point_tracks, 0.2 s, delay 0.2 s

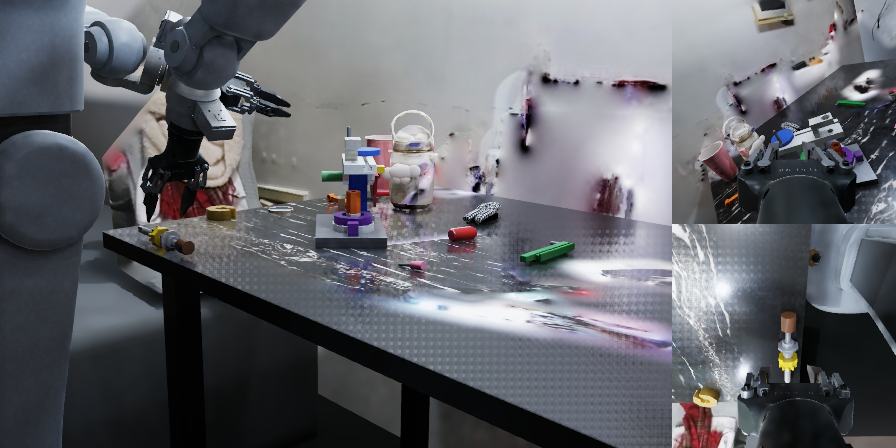R -275 -14 1203, -32 76 57, -78 14 -61, 55. L -89 -201 1291, 92 28 28, 7 58 -81, 36. Camera 304, 0 -98 -22
0: (181.1, 155.2, 1.135)
1: (187.1, 212.3, 1.226)
2: (144.6, 218.2, 1.180)
10: (218.2, 85.2, 1.258)
11: (284.8, 115.7, 1.269)
12: (284.5, 100.9, 1.314)

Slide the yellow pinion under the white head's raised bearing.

0: (180.0, 162.9, 1.145)
1: (186.4, 219.5, 1.236)
2: (143.8, 225.8, 1.189)
10: (218.1, 85.3, 1.258)
11: (284.8, 115.8, 1.268)
12: (284.5, 100.9, 1.314)
